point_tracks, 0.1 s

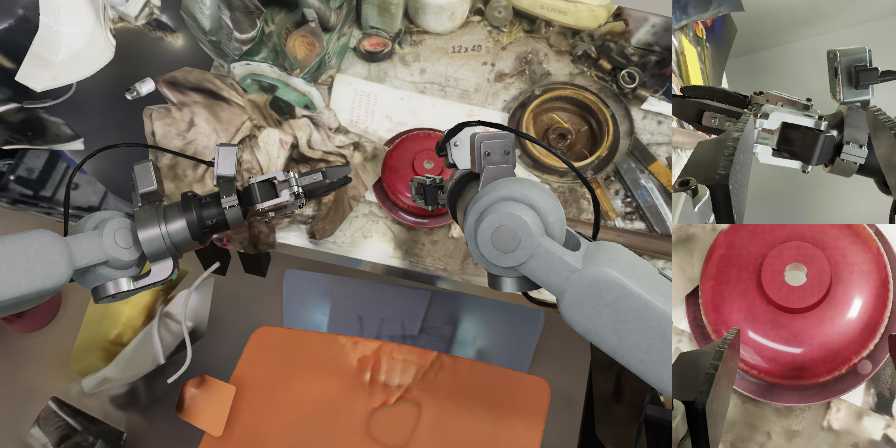R 142 -58 1069, -7 -18 98, 99 -12 5, 62. L 8 -56 977, 96 -27 2, -3 -16 -99, 45. Camera 1098, 0 -34 -94
0: (465.5, 192.3, 0.951)
1: (413.4, 183.1, 1.066)
2: (475.6, 175.6, 1.071)
10: (246.0, 204.5, 0.975)
11: (342.4, 170.8, 0.946)
12: (343.5, 182.6, 1.009)

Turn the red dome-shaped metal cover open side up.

0: (463.2, 188.3, 0.952)
1: (412.1, 179.7, 1.068)
2: (474.1, 172.2, 1.072)
10: (251.3, 203.1, 0.978)
11: (347.1, 168.7, 0.947)
12: (348.6, 181.1, 1.010)
